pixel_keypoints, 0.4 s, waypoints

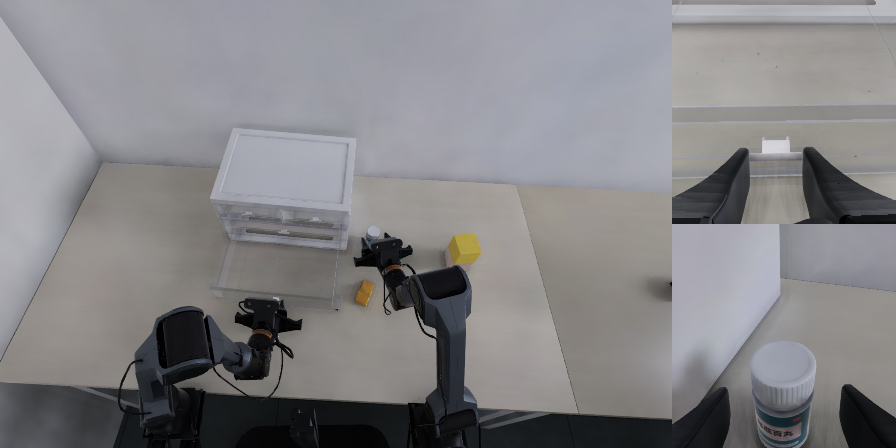R 112 46 1116, -24 -60 76, 97 -19 15, 61. L -160 211 1018, 7 -39 92, 99 10 -3, 29. Camera 1016, 3 -53 -84

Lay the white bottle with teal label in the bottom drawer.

R550560522521525521550515522 L429664500447621500432618500
